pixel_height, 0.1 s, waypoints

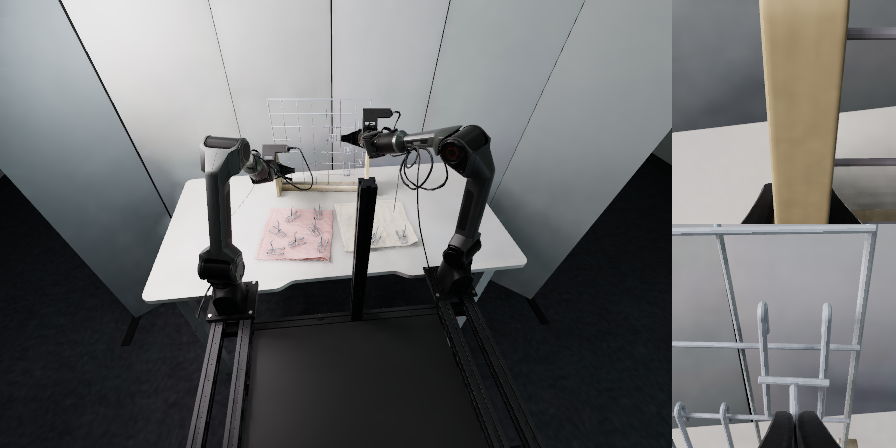R 94 512 962, -7 37 93, 100 3 6, 2. L -229 670 994, 2 49 87, 100 -1 -1, 11. Camera 780, 0 70 72, 100 0 0

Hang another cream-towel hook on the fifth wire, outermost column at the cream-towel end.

R363137257500499499498 L277169109500501501489
